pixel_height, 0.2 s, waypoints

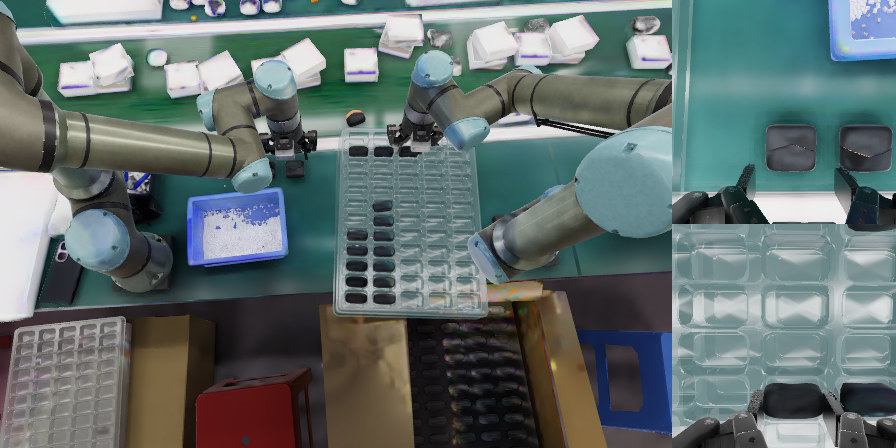R 180 970 537, -1 100 0, -100 -1 3, 51. L -129 967 516, -1 100 0, -100 -1 -5, 67. Camera 1022, -1 95 32, 100 1 0

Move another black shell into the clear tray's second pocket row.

R409149049500500500513 L292155055500500500499
